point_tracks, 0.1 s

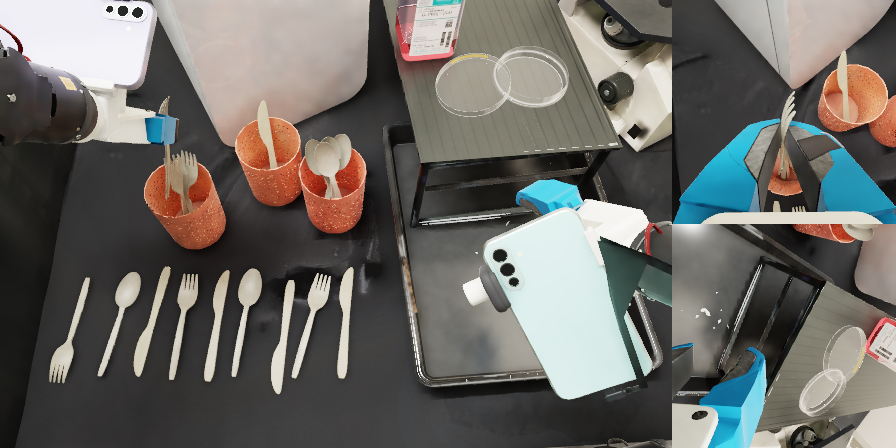R 222 -4 583, -12 -18 98, -43 -88 -21, 45. L -208 -115 632, 8 -12 99, 98 19 -6, 3. Camera 715, -3 -46 -89
0: (605.9, 244.4, 0.466)
1: (549.2, 246.4, 0.590)
2: (528.3, 194.4, 0.576)
10: (110.4, 119.1, 0.514)
11: (170.7, 128.7, 0.632)
12: (151.8, 125.3, 0.633)

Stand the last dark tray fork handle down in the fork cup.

0: (605.9, 244.4, 0.466)
1: (549.2, 246.4, 0.590)
2: (528.2, 194.3, 0.576)
10: (129.2, 156.3, 0.559)
11: (181.2, 157.9, 0.677)
12: (166.1, 155.1, 0.678)
